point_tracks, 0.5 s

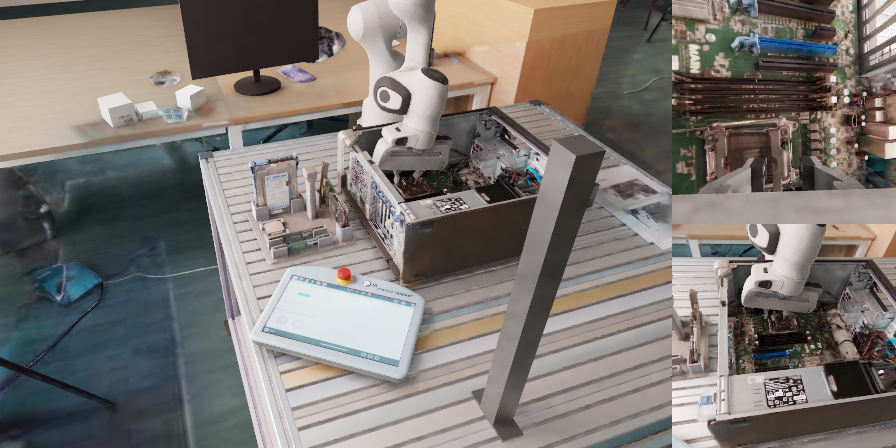R 182 -117 1404, -17 81 56, -94 4 -34, 28. Camera 812, 0 -80 -60
0: (417.2, 137.8, 1.337)
1: (413.7, 179.1, 1.412)
2: (397.2, 179.3, 1.396)

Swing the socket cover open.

0: (415.9, 141.4, 1.338)
1: (413.2, 182.4, 1.414)
2: (396.5, 182.9, 1.397)
